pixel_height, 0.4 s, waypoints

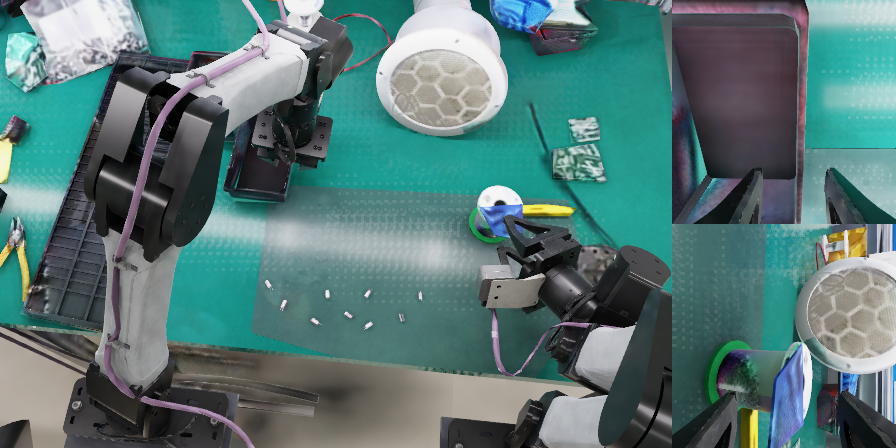R 236 762 320, -44 37 82, -2 -91 40, 51. L -70 787 454, -12 99 2, 98 13 -16, 32. Camera 840, 0 91 41, 100 0 0

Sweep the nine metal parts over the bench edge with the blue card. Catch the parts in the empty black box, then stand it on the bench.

R511228084504504498479 L289171036498499501486
